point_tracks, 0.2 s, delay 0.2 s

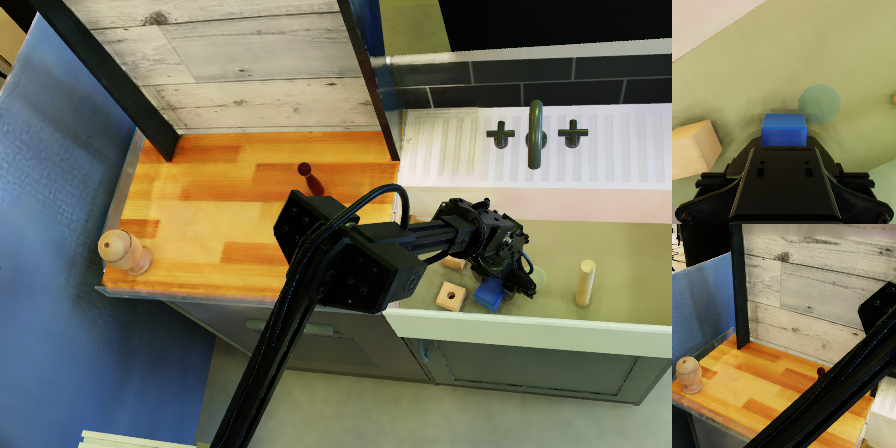R 205 73 832, 27 41 87, 76 47 -46, 29. Camera 828, -26 -42 -87
0: (493.3, 245.5, 0.727)
1: (482.1, 272.4, 0.843)
2: (516.2, 292.4, 0.820)

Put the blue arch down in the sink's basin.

0: (492.8, 243.1, 0.721)
1: (477.4, 268.0, 0.839)
2: (520.3, 293.3, 0.811)
